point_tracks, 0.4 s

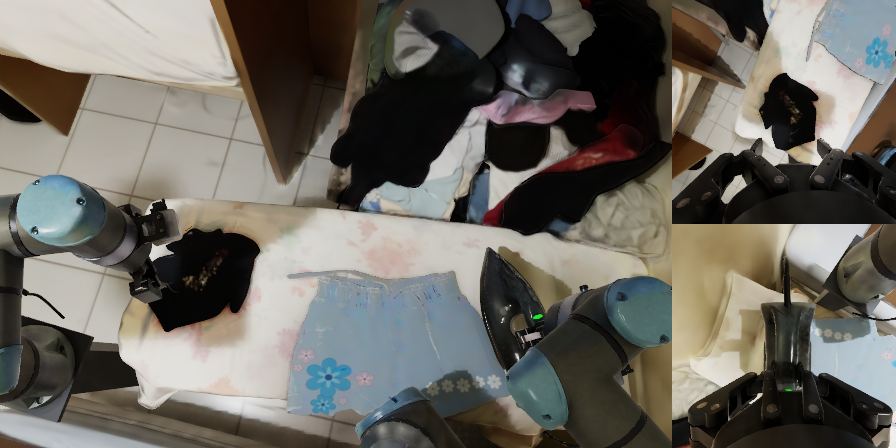R 338 178 822, 3 28 96, -96 28 -5, 34. L -305 63 834, 0 26 96, 31 92 -25, 88. Camera 984, 0 -27 -96
0: (571.3, 325.4, 0.707)
1: (555.9, 326.8, 0.824)
2: (525.4, 336.5, 0.821)
10: (125.2, 245.7, 0.718)
11: (161.4, 292.0, 0.820)
12: (147.1, 231.9, 0.847)

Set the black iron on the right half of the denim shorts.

0: (484.0, 358.8, 0.715)
1: (473.0, 356.3, 0.831)
2: (462.9, 362.6, 0.829)
10: (125.1, 245.8, 0.718)
11: (161.2, 292.1, 0.821)
12: (147.0, 232.1, 0.847)
